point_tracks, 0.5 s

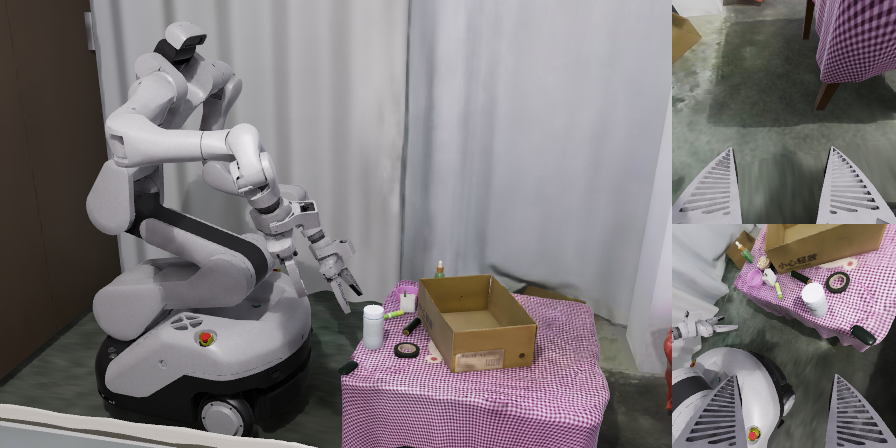R -91 117 1635, 22 66 72, 20 69 -70, 119. L 58 257 2277, 48 86 15, -33 34 -88, 119. Base. Camera 878, 0 -94 -34
0: (283.9, 240.7, 1.549)
1: (293.2, 252.3, 1.683)
2: (302.5, 295.4, 1.587)
10: (336.0, 270.5, 2.258)
11: (346.7, 310.9, 2.216)
12: (359.8, 292.5, 2.338)
base: (0.000, 0.000, 0.000)

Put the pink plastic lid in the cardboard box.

0: (283.9, 240.8, 1.549)
1: (293.2, 252.4, 1.683)
2: (302.5, 295.5, 1.587)
base: (0.024, 0.005, 0.011)
